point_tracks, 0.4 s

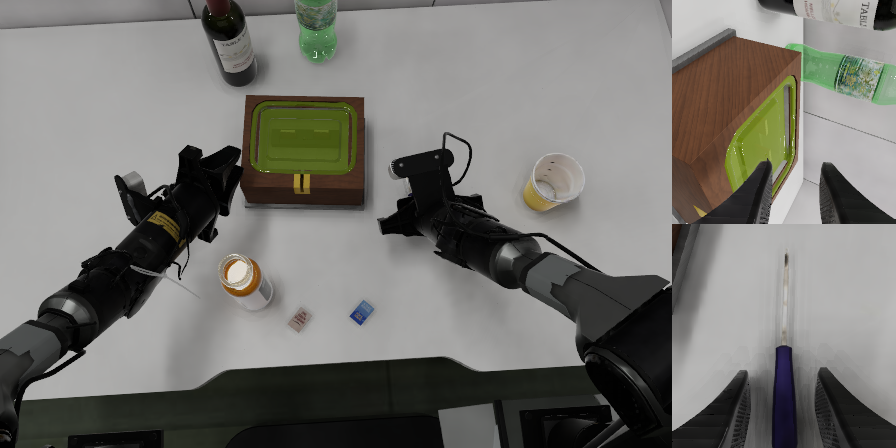R 121 -28 872, -13 -19 97, 97 -24 8, 33. L -137 -78 760, 44 -65 62, 2 -68 -73, 24. Camera 862, 0 -26 -97
0: (441.8, 219.7, 0.755)
1: (400.2, 209.2, 0.869)
2: (434.6, 200.7, 0.874)
10: (174.1, 224.2, 0.686)
11: (228.4, 150.6, 0.744)
12: (232.2, 176.0, 0.776)

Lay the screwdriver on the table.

0: (456.6, 220.4, 0.708)
1: (405.7, 200.6, 0.818)
2: (441.8, 192.0, 0.824)
